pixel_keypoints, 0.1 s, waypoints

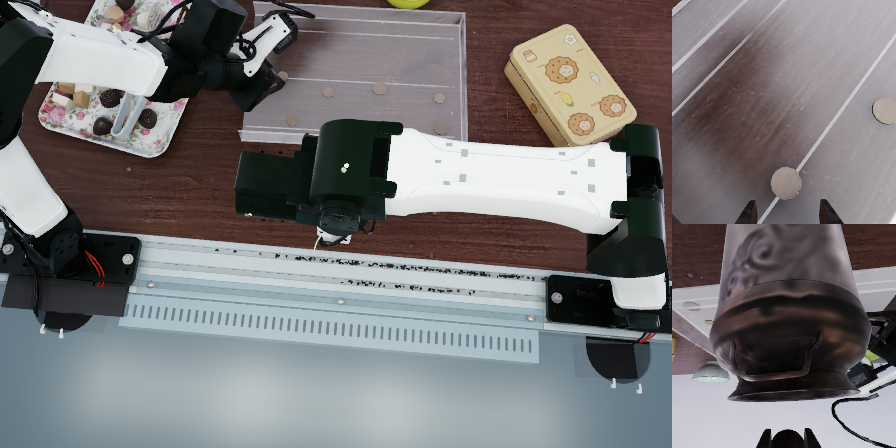R 15 -98 694, 6 -44 90, -99 -15 -1, 17. L -103 -238 904, 51 -16 85, 59 78 -21, 34. Camera 817, 2 -30 -95

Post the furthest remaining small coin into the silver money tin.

R510444505523388503498383501 L392265504454291498434253501
